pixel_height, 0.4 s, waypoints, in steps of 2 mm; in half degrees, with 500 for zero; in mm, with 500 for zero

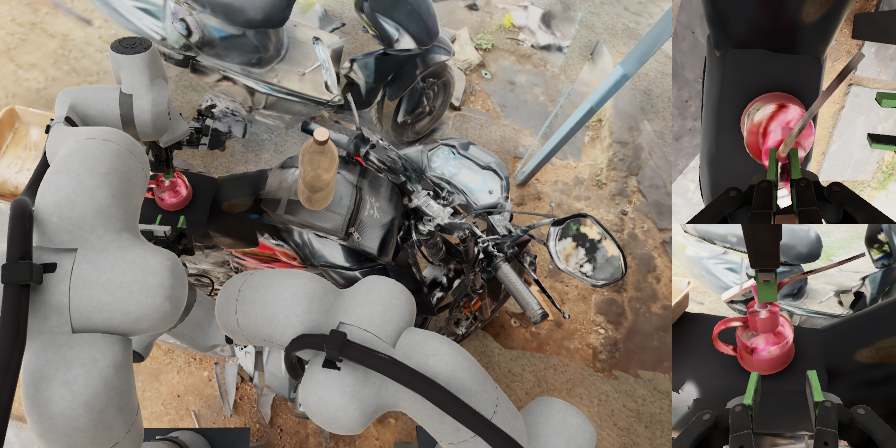R -352 995 433, -1 39 92, 100 5 -1, 45. L -364 963 548, -8 98 -16, 2 -16 -99, 13. Camera 1928, 2 92 40, 100 -2 0

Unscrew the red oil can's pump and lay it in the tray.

R171222467500500500499 L172169486505437497487
